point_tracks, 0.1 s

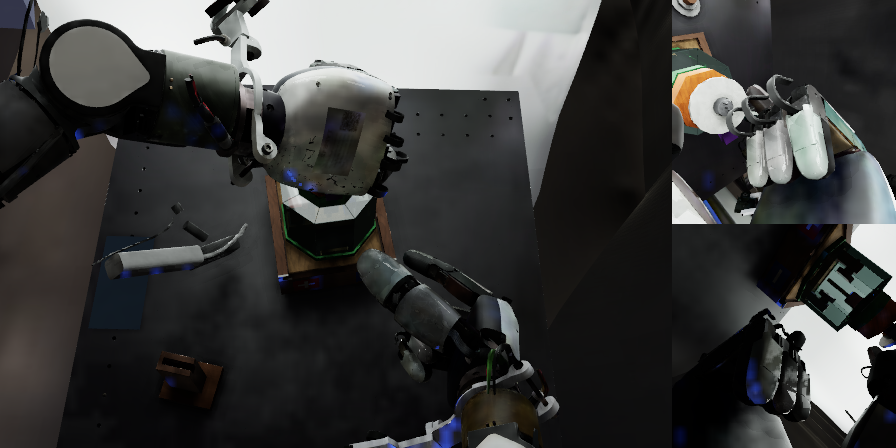R 55 40 634, -31 -93 19, -50 -2 -87, 68, tips 37 118 69, 41 24 77, 23 74 2, 36 73 -13, 47 71 -29. L -8 -77 615, 3 21 98, 100 2 -3, 58, tips 33 -114 79, 31 -30 82, 25 -73 17, 41 -70 5, 56 -67 -8. Camera 701, 0 -46 -89
0: (439.7, 395.0, 0.610)
1: (415.1, 265.6, 0.672)
2: (374.3, 269.2, 0.595)
3: (0.037, 0.118, 0.069)
4: (0.041, 0.024, 0.077)
5: (0.023, 0.074, 0.002)
6: (0.036, 0.073, -0.013)
7: (0.047, 0.071, -0.029)
10: (320.1, 82.2, 0.498)
11: (370.3, 138.5, 0.614)
12: (283.0, 137.2, 0.616)
13: (0.033, -0.114, 0.079)
14: (0.031, -0.030, 0.082)
15: (0.025, -0.073, 0.017)
16: (0.041, -0.070, 0.005)
17: (0.056, -0.067, -0.008)

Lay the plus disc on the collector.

0: (439.7, 395.2, 0.610)
1: (416.0, 265.6, 0.674)
2: (373.0, 269.5, 0.593)
4: (0.041, 0.025, 0.077)
10: (320.0, 79.4, 0.495)
11: (373.9, 136.7, 0.611)
12: (279.0, 135.2, 0.614)
